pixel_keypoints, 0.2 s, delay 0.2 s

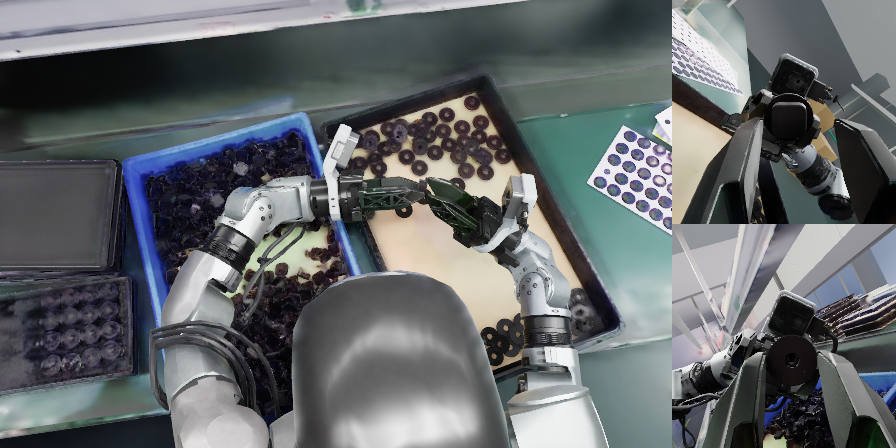R 124 -41 626, -81 -51 -28, 16 -66 74, 27. L 99 -41 620, 99 -6 -14, -11 32 -94, 40. Camera 756, 1 -34 -94

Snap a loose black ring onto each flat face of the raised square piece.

R678518476602462512602448480 L481461501575462501573442507
